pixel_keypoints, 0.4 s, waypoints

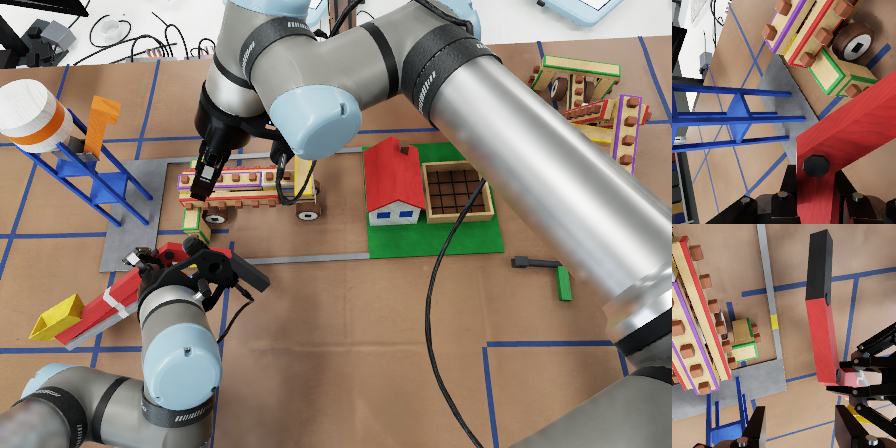R -199 -62 648, -44 54 72, -6 78 -62, 47. L -292 61 714, -43 -30 85, 54 67 51, 24. Camera 828, -5 -41 -91

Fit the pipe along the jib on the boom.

R389355500374414502363465498 L412587488404509460400497471
